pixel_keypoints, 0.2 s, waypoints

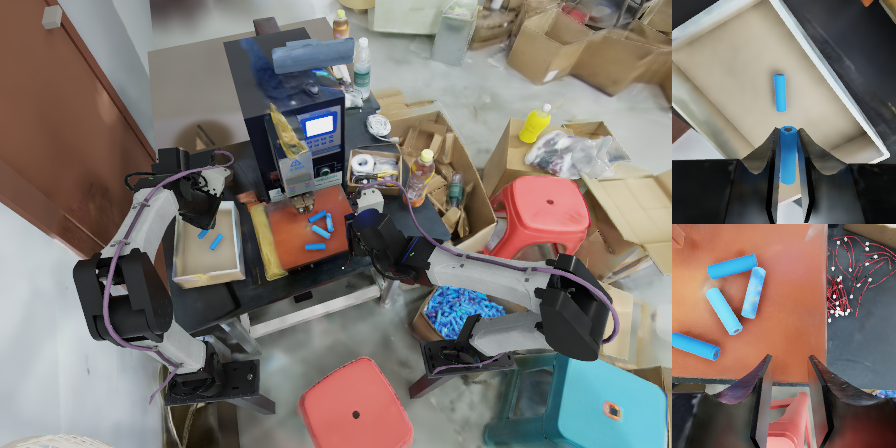R 45 24 856, -36 -39 85, 93 -27 27, 28. L -326 -4 907, 13 11 99, 89 42 -16, 13. Camera 887, -2 -53 -85

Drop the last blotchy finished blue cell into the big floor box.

R529536495497500486518493490 L343475511373482512367477509
